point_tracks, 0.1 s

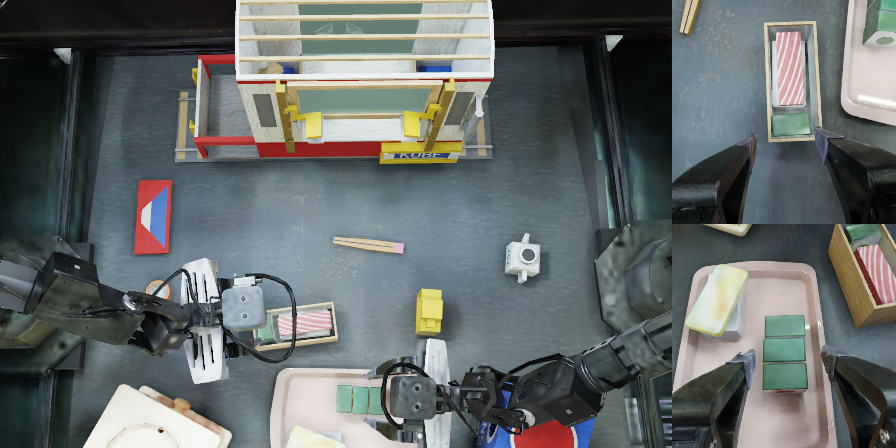R 49 238 887, -81 13 57, 3 -96 26, 48. L -118 134 896, 55 14 82, 15 95 -26, 46. Camera 976, 0 -26 -96
0: (452.1, 400.6, 0.818)
1: (371.5, 424.8, 0.878)
2: (372.3, 372.8, 0.896)
10: (185.8, 319.6, 0.797)
11: (253.2, 345.3, 0.887)
12: (247.7, 297.5, 0.904)

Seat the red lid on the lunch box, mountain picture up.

0: (452.2, 400.6, 0.818)
1: (371.5, 424.9, 0.878)
2: (372.3, 372.7, 0.896)
10: (178.5, 307.9, 0.790)
11: (247.2, 332.1, 0.882)
12: (235.6, 286.2, 0.902)
